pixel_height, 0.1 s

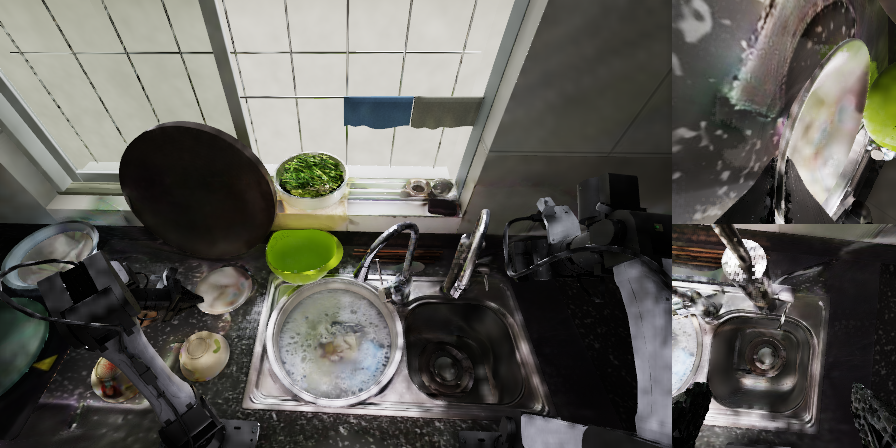R 366 523 356, -1 89 45, 100 -1 3, 94. L -391 801 442, 64 68 35, 57 -73 37, 7. Camera 832, -1 74 67, 100 2 0

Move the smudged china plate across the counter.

R529270317508489488500 L196289085511498489493
